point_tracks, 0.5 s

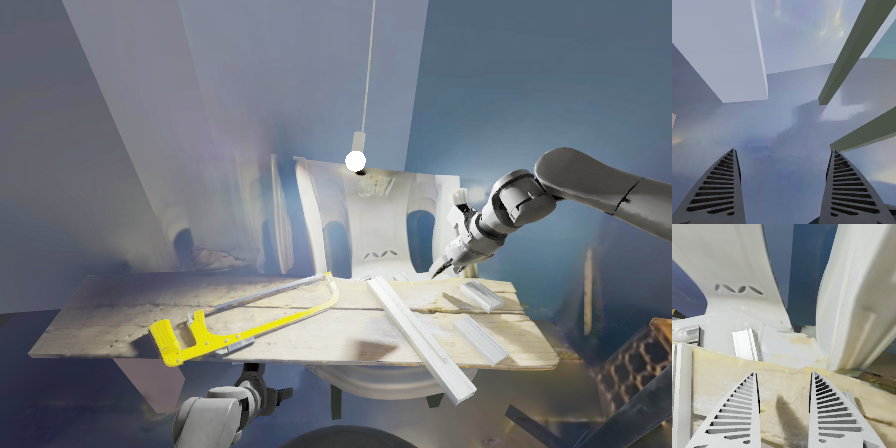R 306 135 764, -8 55 83, 97 -15 19, 68. L -194 488 789, 2 44 90, 100 -2 -2, 119. Base. Camera 592, 0 -84 -55
0: (464.6, 252.0, 0.664)
1: (430.4, 274.7, 0.756)
2: (458.4, 269.0, 0.772)
10: (257.6, 397.1, 0.681)
11: (293.2, 391.5, 0.787)
12: (245.6, 391.7, 0.790)
base: (0.000, 0.000, 0.000)

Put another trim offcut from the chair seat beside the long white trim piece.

0: (421.4, 239.2, 0.715)
1: (394.6, 262.1, 0.807)
2: (422.5, 258.6, 0.819)
base: (0.000, 0.000, 0.001)
